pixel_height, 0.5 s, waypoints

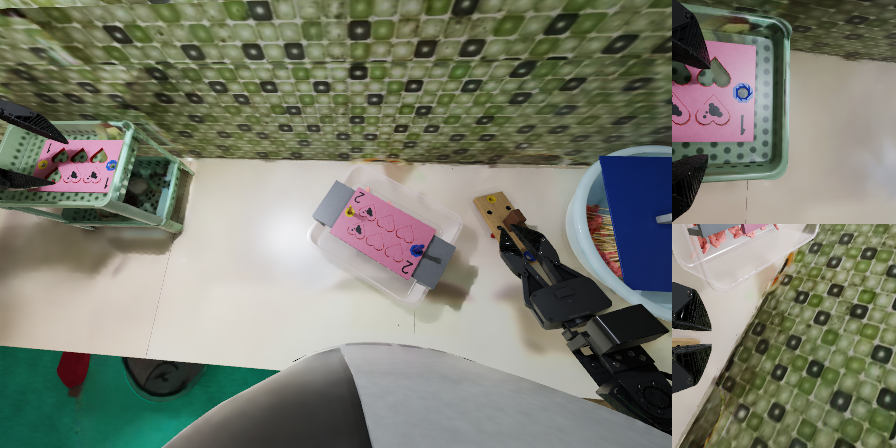R 287 467 106, -18 40 90, 88 -33 33, 11. L -517 373 222, 36 93 0, -4 2 -100, 74. Camera 607, -6 96 26, 100 6 0

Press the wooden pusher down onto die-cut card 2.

R531239085452521527499 L060163233500500500499
